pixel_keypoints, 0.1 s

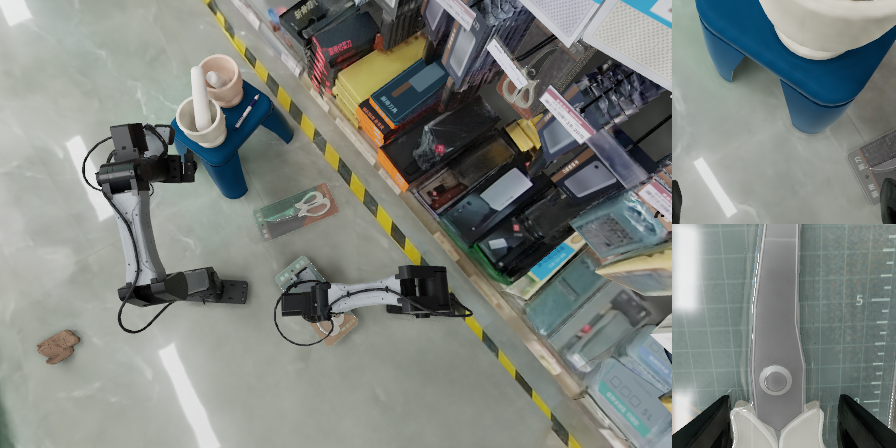R -51 223 1197, -9 16 98, 79 -59 17, 54. L -406 -148 1046, 6 -23 97, 100 3 -5, 98. Camera 1271, -3 -26 -97

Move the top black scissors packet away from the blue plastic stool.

R478636491466638491475627488
